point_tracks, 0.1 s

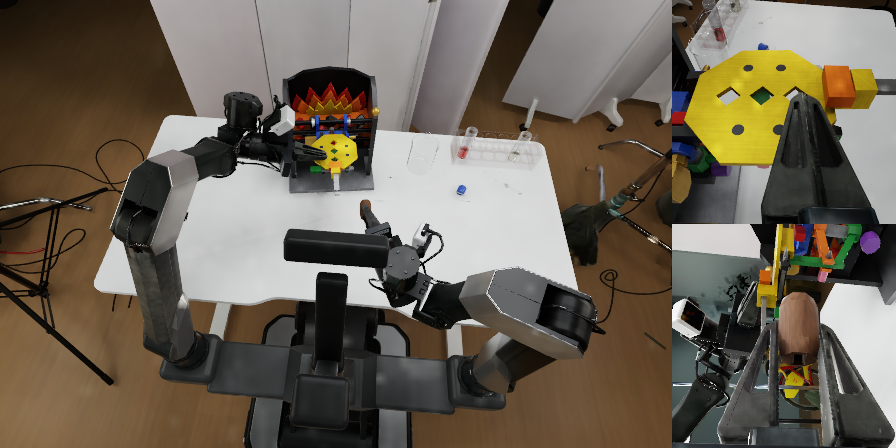R 62 -18 777, -32 -78 53, 12 53 84, 22. L -35 -147 815, 97 9 23, 4 86 -51, 0. Camera 902, 1 -50 -87
0: (390.0, 264.6, 0.713)
1: (366.0, 209.0, 0.759)
2: (367.1, 220.5, 0.795)
10: (262.4, 147.0, 0.787)
11: (319.8, 158.6, 0.810)
12: (319.6, 151.4, 0.820)

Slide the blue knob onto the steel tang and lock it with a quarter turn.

0: (378.6, 268.2, 0.706)
1: (353.8, 214.3, 0.756)
2: (354.0, 219.6, 0.774)
10: (262.5, 147.0, 0.787)
11: (319.9, 158.6, 0.810)
12: (319.7, 151.4, 0.820)
